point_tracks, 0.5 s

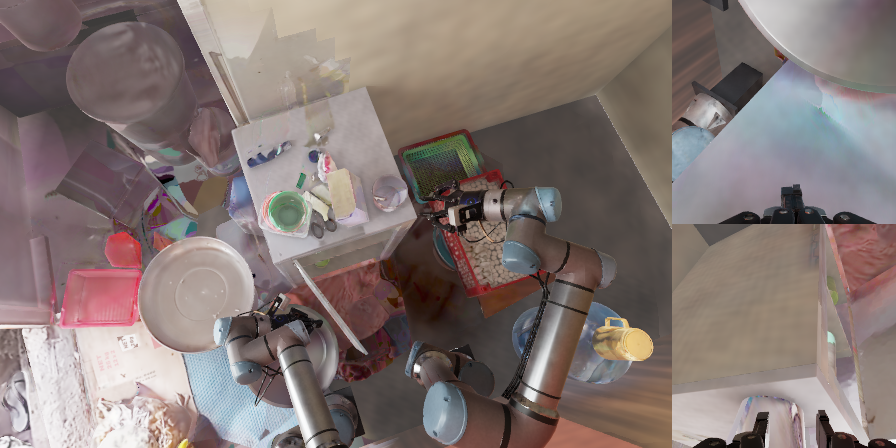R 236 -46 1074, -74 -1 67, -14 98 -14, 38. L -57 317 1279, 85 5 52, -39 -60 70, 1. Camera 1705, 0 -26 -96
0: (467.5, 206.0, 0.994)
1: (425.5, 196.3, 1.078)
2: (423.1, 217.3, 1.070)
10: (283.5, 326.4, 1.217)
11: (317.0, 320.9, 1.286)
12: (319.4, 326.0, 1.272)

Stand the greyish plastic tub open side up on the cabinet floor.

0: (458.6, 204.0, 0.968)
1: (415.5, 195.3, 1.051)
2: (413.9, 217.0, 1.043)
10: (283.5, 326.4, 1.217)
11: (317.1, 320.9, 1.286)
12: (319.4, 325.9, 1.272)
